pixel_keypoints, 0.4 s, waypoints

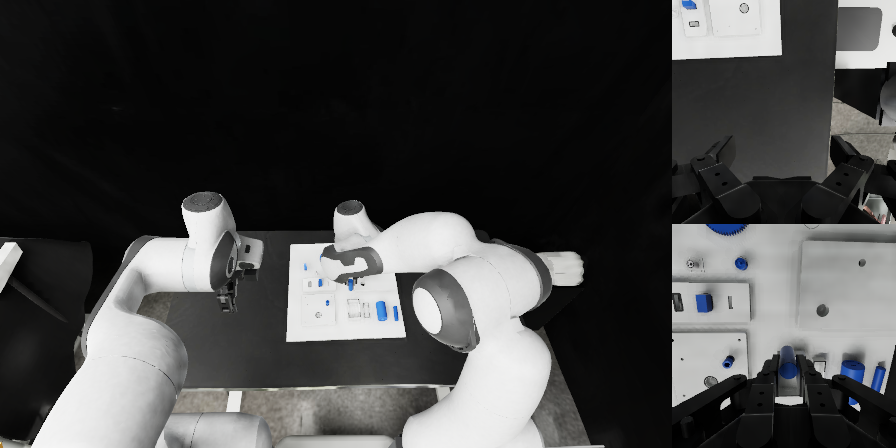R 48 183 1138, 4 69 72, 100 -7 2, 15. L -251 175 878, -3 66 75, 1 75 -66, 85. Camera 1093, 2 -65 -76

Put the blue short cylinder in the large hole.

R481572472483609467490609465
